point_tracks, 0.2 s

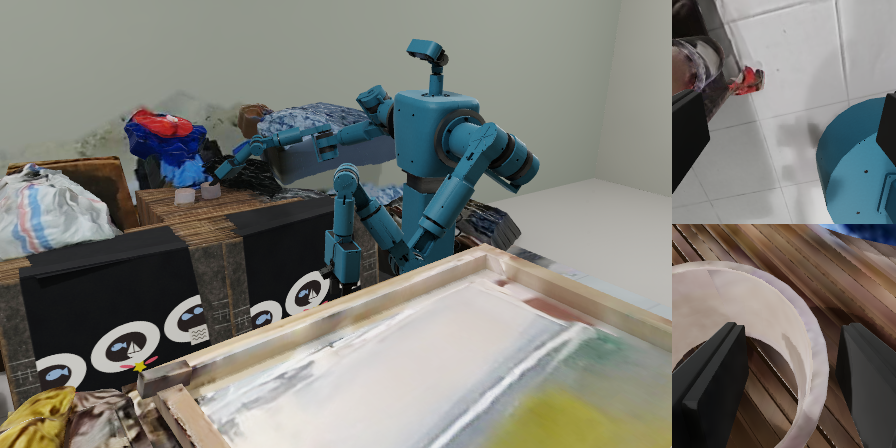R -557 -182 2708, -71 62 34, 28 -19 94, 36. L 11 183 1499, -4 94 35, -33 -34 88, 72. Camera 1394, 0 -94 -34
0: (231.5, 167.3, 2.667)
1: (211.5, 185.0, 2.681)
2: (217.3, 183.4, 2.734)
10: (342.2, 252.5, 1.457)
11: (334.3, 288.2, 1.539)
12: (346.4, 304.5, 1.458)

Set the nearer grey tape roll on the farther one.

0: (231.6, 167.1, 2.669)
1: (213.4, 184.2, 2.700)
2: (215.5, 183.6, 2.719)
